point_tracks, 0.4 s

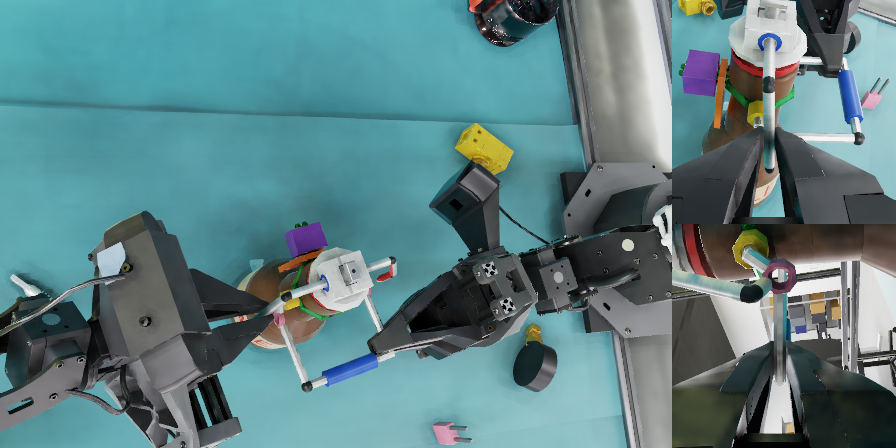R 38 93 606, -87 25 -43, -32 37 87, 2. L -56 65 548, 72 -11 68, 39 88 -27, 4. Camera 696, 37 -21 -90
0: (500.6, 296.8, 0.657)
1: (388.8, 337.7, 0.597)
2: (378.3, 344.2, 0.616)
10: (102.5, 351.6, 0.466)
11: (264.0, 329.7, 0.545)
12: (251.9, 299.1, 0.551)

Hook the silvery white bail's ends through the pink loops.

0: (500.7, 297.0, 0.657)
1: (388.4, 338.3, 0.597)
2: (378.9, 344.2, 0.615)
10: (101.7, 358.4, 0.478)
11: (265.8, 328.3, 0.549)
12: (255.7, 303.1, 0.555)
